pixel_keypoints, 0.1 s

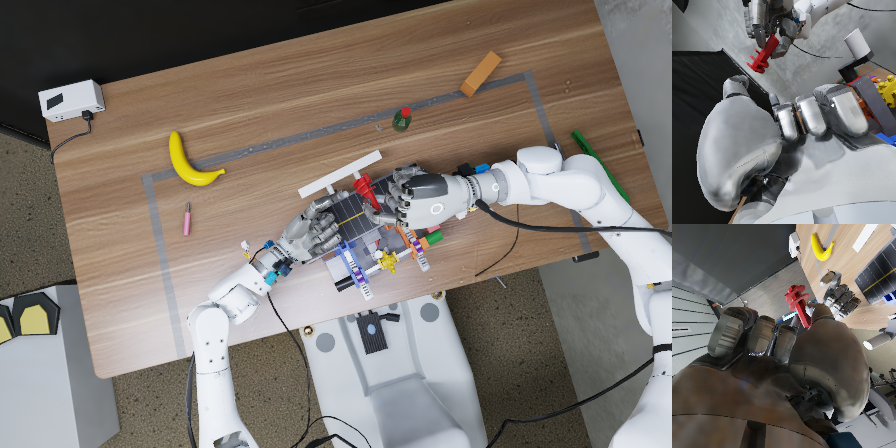R 65 -41 821, -74 -33 59, 66 -19 73, 14, tips -58 -152 227, -57 -173 227, -28 -145 132, -7 -147 129, 13 -153 122. L 1 -46 869, 68 -32 -66, 62 -24 75, 44, tips -71 141 219, -71 196 220, -33 152 123, -12 154 120, 8 159 113. Camera 1133, 0 -11 -99

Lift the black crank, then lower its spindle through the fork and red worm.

R595494492536466506543465493i500500500 L457502505508468516487480509t500500500i500500500m500500500
